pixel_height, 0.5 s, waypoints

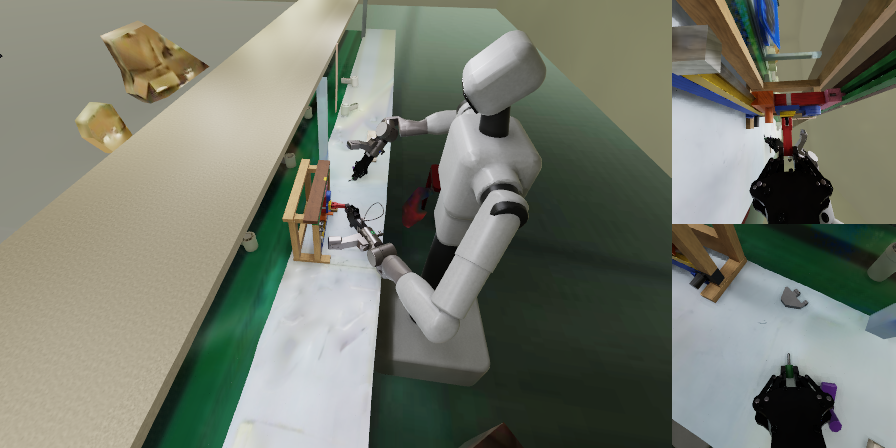R 92 889 1200, -52 83 -19, -34 0 94, 13. L 46 795 875, -42 -1 91, 3 -100 0, 15. Camera 906, 0 71 70, 100 0 0

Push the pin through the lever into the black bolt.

R355177017502499499487 L347208111500500500485
